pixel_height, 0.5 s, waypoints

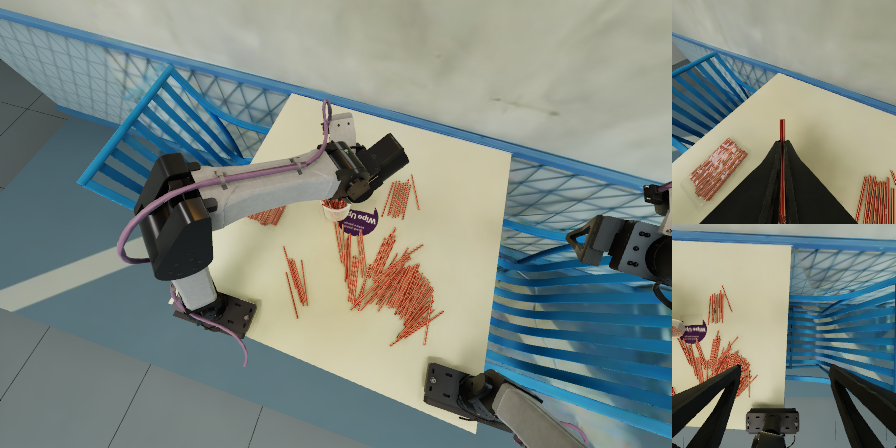R 421 381 118, 14 89 44, 96 -1 -29, 90. L -7 494 389, -26 49 83, 96 6 26, 3. Camera 699, 0 93 38, 100 0 0

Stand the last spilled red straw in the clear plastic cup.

R607246317 L333149230515501498497
